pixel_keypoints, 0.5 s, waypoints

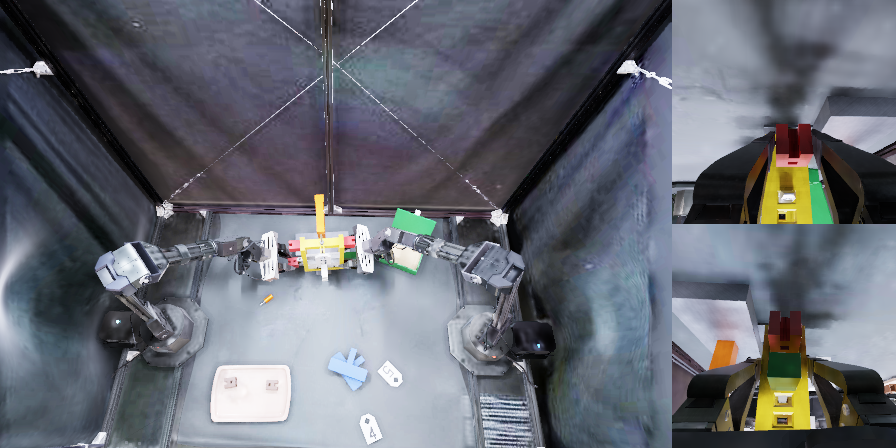R 15 109 1251, -64 38 67, 9 90 -42, 42. L -143 125 1263, 52 34 79, -9 -89 44, 25. Camera 1236, 0 -45 -89

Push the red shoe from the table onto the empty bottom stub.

R530533500504548492505557506 L440543500464551497465567501
